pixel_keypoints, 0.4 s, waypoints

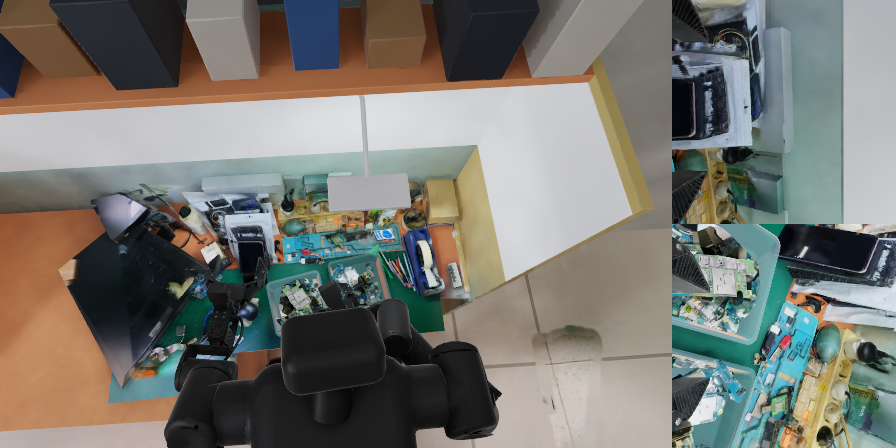R -19 196 1154, -30 -26 92, 87 -48 15, 76. L -262 79 1110, 6 -80 59, 100 6 -2, 108. Camera 1270, -1 -34 -94

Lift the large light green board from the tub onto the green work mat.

R482646509457635508482609510
